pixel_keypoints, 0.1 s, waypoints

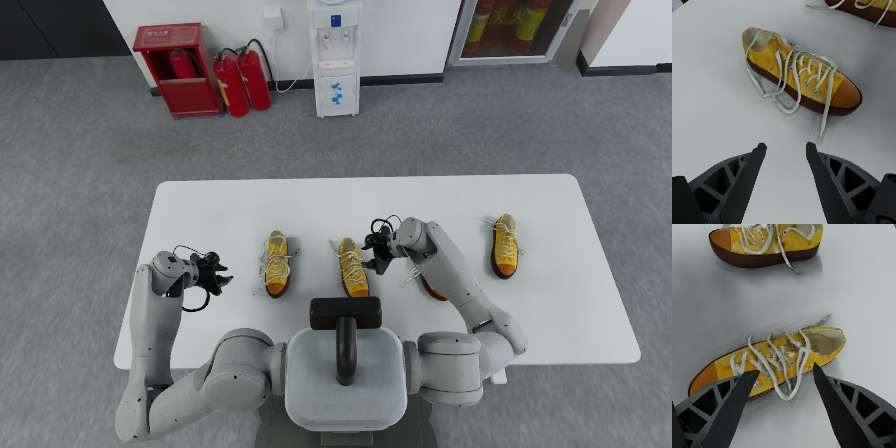R 86 100 1232, -51 27 82, 17 -90 40, 52. L -332 150 1217, 40 10 91, 62 70 -35, 39. Camera 1268, -2 -49 -87

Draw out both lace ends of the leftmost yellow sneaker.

R510506527495545523492520520 L376573510403590508397572507
